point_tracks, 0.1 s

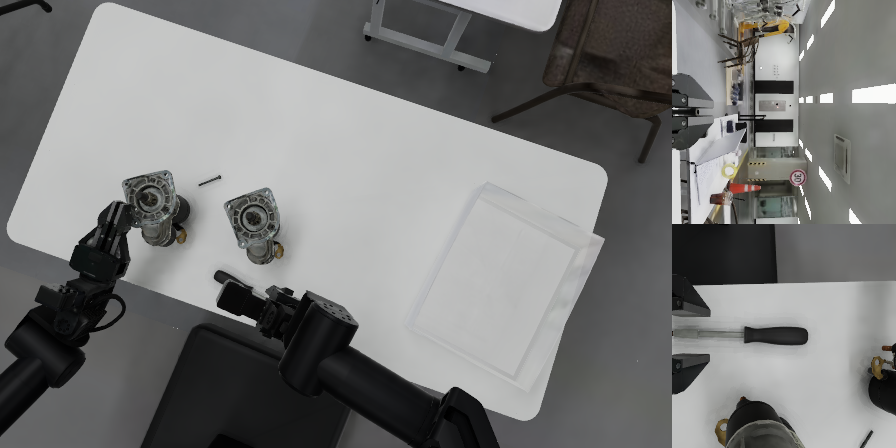R -134 157 1066, -33 -7 94, 44 -90 8, 32. L -378 -25 940, 38 -92 -8, 92 38 -4, 8. Camera 1156, 0 -10 -99
0: (282.8, 317.7, 0.953)
1: (262.4, 315.3, 1.064)
2: (274.3, 291.3, 1.068)
10: (96.4, 272.9, 0.950)
11: (126.8, 212.9, 0.940)
12: (112.4, 207.0, 0.941)

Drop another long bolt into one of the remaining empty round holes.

0: (282.7, 317.7, 0.953)
1: (262.4, 315.2, 1.064)
2: (274.1, 291.5, 1.068)
10: (98.6, 273.1, 0.957)
11: (126.9, 212.7, 0.947)
12: (116.6, 208.4, 0.947)
